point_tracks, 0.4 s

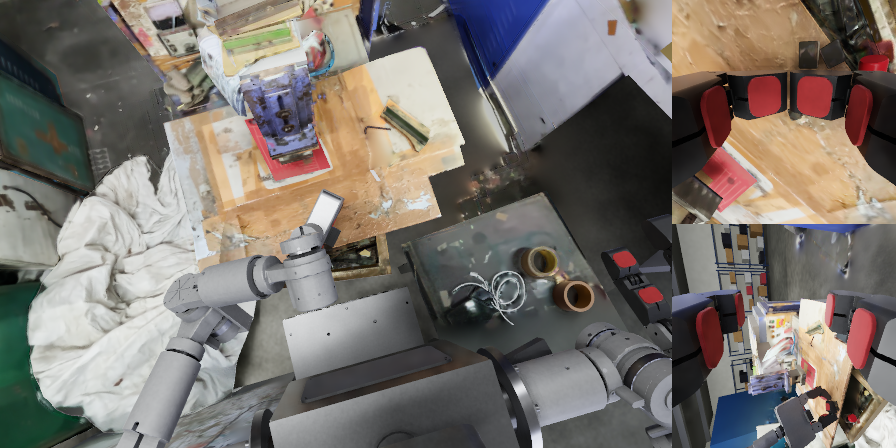R 527 33 674, -25 -85 47, 9 47 88, 106. L -28 4 1025, 5 -5 100, -48 88 7, 0. Camera 1001, 0 -17 -98
0: (682.1, 307.3, 0.617)
1: (659.5, 226.0, 0.618)
2: (616.1, 256.6, 0.729)
10: (321.3, 228.3, 0.906)
11: (323.6, 228.8, 1.026)
12: (327.2, 222.2, 1.025)

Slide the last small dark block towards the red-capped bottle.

0: (682.0, 307.3, 0.617)
1: (659.5, 226.0, 0.618)
2: (616.1, 256.6, 0.729)
10: (332.2, 234.8, 0.903)
11: (334.5, 234.7, 1.024)
12: (339.3, 229.0, 1.022)
